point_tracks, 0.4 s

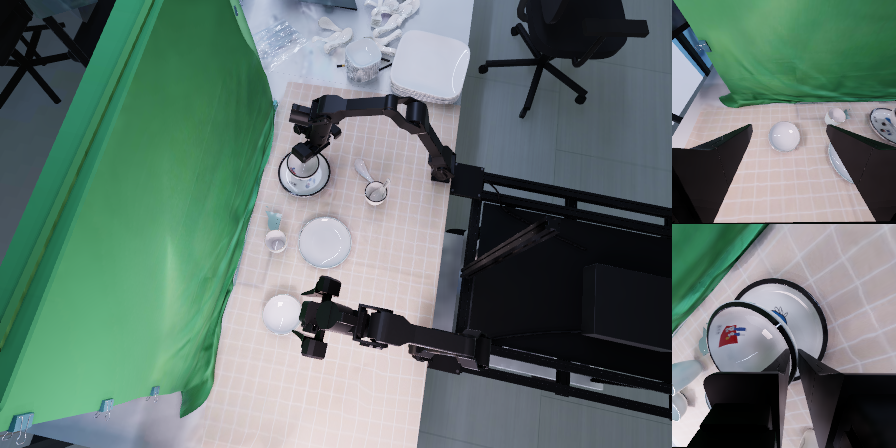R -77 -238 1371, -23 43 87, 65 -60 47, 6. L -86 220 986, -76 1 65, 23 -93 28, 86. Camera 1322, 0 -29 -96
0: (320.3, 132.2, 1.266)
1: (310.9, 156.4, 1.365)
2: (316.1, 152.4, 1.377)
10: (338.1, 320.1, 0.907)
11: (306.4, 292.1, 1.001)
12: (295.6, 334.8, 0.971)

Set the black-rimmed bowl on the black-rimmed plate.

0: (320.0, 133.7, 1.272)
1: (311.5, 157.5, 1.371)
2: (315.4, 154.5, 1.381)
10: (338.1, 320.1, 0.907)
11: (306.4, 292.0, 1.001)
12: (295.6, 334.9, 0.971)
